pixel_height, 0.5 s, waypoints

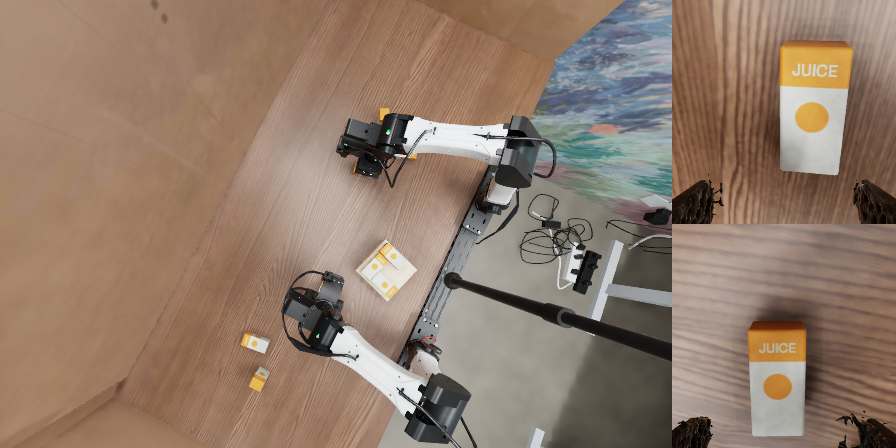R 92 868 243, -14 99 4, 23 0 97, 61. L -47 876 -165, -12 99 7, 92 14 -36, 60. Camera 964, 0 100 7, 100 0 0

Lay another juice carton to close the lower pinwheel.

R368164086499501496501 L321301083497502499501
